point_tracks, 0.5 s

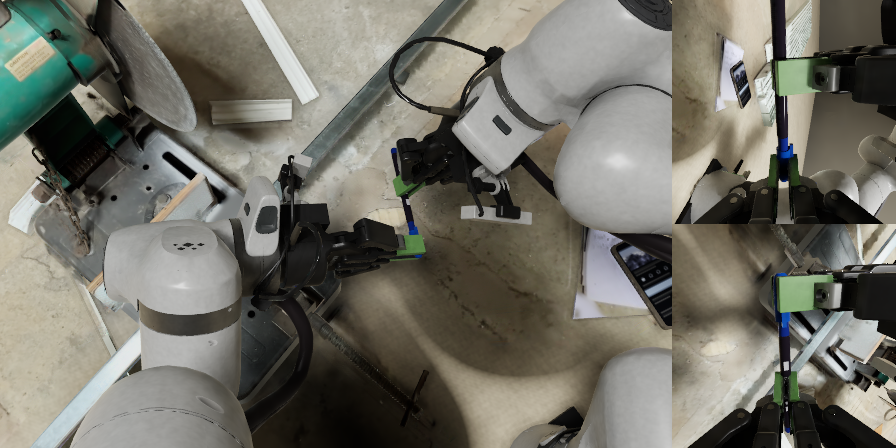R 88 -49 782, -49 40 78, -86 -4 -51, 7. L 90 28 757, 95 -4 30, 26 -39 -88, 12. Camera 1000, 0 -36 -93
0: (469.3, 136.2, 0.688)
1: (415.3, 185.7, 0.789)
2: (397.7, 184.0, 0.775)
10: (315.1, 253.2, 0.722)
11: (415.6, 242.6, 0.743)
12: (406.1, 252.1, 0.771)

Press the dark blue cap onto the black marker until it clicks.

0: (475.7, 155.1, 0.679)
1: (417.5, 202.3, 0.777)
2: (404.6, 201.3, 0.767)
10: (311.1, 236.3, 0.729)
11: (409.0, 228.2, 0.756)
12: (403.1, 234.4, 0.774)
